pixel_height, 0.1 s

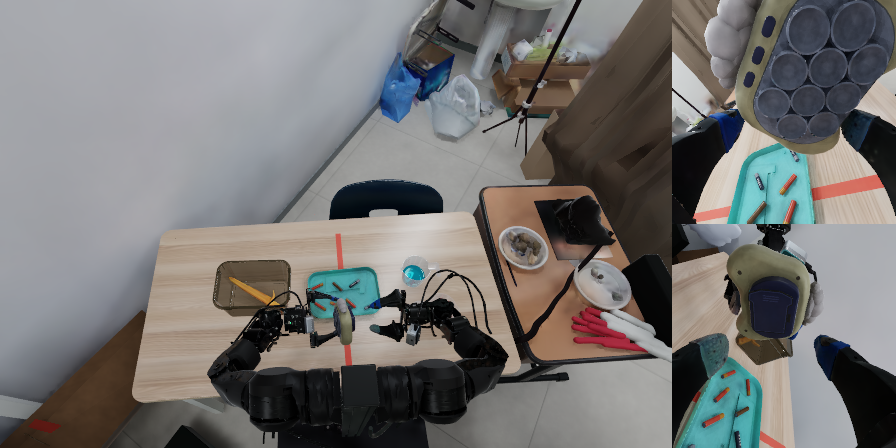R 100 1033 342, -100 -4 -8, -1 -86 51, 70. L 9 1058 356, 99 2 10, 8 50 -86, 81. Camera 1244, 0 85 53, 100 0 0

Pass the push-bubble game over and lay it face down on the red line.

R372318211500500500499 L341314190506504496460
